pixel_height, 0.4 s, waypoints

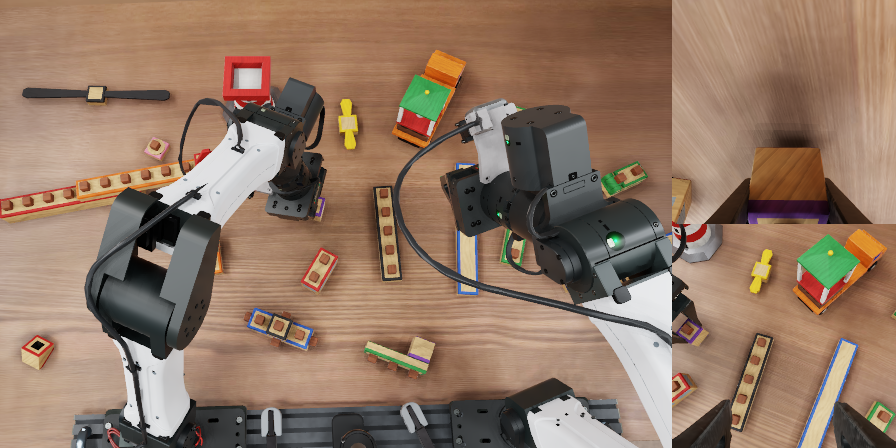R 161 623 266, -24 78 58, 93 3 36, 49. L -34 848 312, 24 97 -4, 23 -2 97, 31. Camera 885, 1 95 31, 100 -1 0

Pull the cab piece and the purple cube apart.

R471175266503500498501 L315209025497499499469
